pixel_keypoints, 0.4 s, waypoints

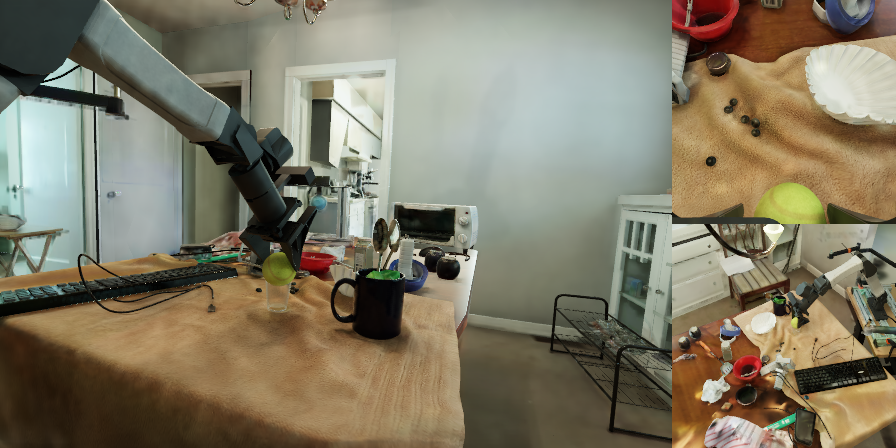R -107 73 639, 32 71 62, 84 9 -53, 74. Camera 235, 5 -99 -9

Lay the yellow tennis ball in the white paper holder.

R415489500432554490458562510
